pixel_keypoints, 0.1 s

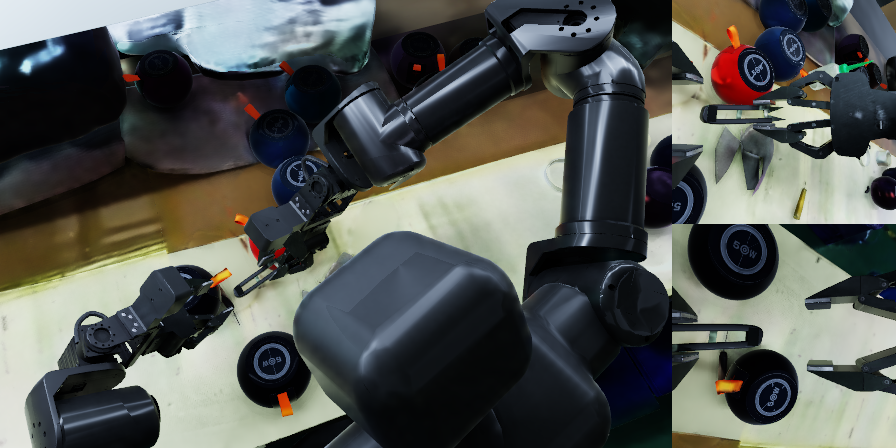R -105 70 914, -50 61 61, -63 -75 23, 22. L -187 118 851, 54 -20 82, 62 75 -23, 45. Camera 1020, 0 -50 -87

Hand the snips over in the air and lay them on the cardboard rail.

R465502496434575499427561493 L316657501390638501367592500
